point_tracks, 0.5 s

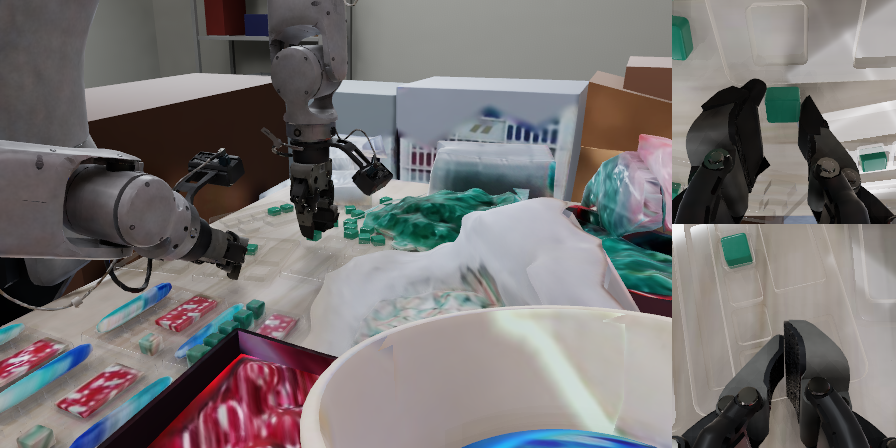R -137 50 805, 36 27 89, 90 14 -41, 0. L -38 8 920, 1 94 34, -45 31 -84, 18. Camera 352, -1 -94 -34
0: (189.1, 237.8, 0.698)
1: (233.3, 258.1, 0.809)
2: (245.0, 260.4, 0.801)
10: (310.7, 156.0, 0.879)
11: (307.0, 232.5, 0.904)
12: (318.2, 225.1, 0.936)

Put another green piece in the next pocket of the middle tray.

0: (189.1, 237.8, 0.698)
1: (233.3, 258.1, 0.809)
2: (245.1, 260.4, 0.801)
10: (271.9, 143.8, 0.868)
11: (272.5, 219.8, 0.901)
12: (278.4, 215.8, 0.919)
